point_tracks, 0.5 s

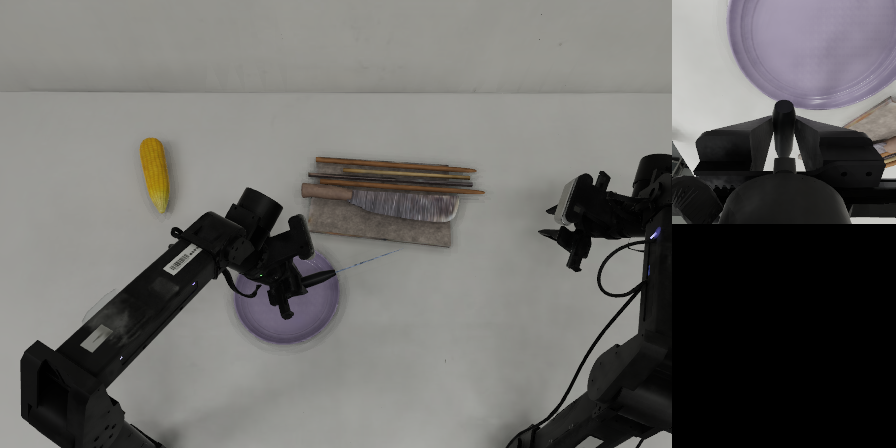R 369 -3 845, -44 3 90, -44 87 -24, 37. L -61 105 838, 49 39 78, -28 -78 56, 20. Camera 892, -1 -46 -89
0: (615.2, 219.9, 0.737)
1: (554.5, 208.5, 0.852)
2: (543.7, 236.7, 0.838)
10: (257.4, 262.4, 0.744)
11: (297.6, 275.5, 0.849)
12: (303.2, 295.1, 0.827)

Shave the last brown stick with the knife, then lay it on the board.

0: (630.6, 228.1, 0.715)
1: (568.2, 213.9, 0.831)
2: (555.5, 242.8, 0.817)
10: (276.0, 223.0, 0.793)
11: (311.9, 244.4, 0.894)
12: (312.4, 254.3, 0.884)
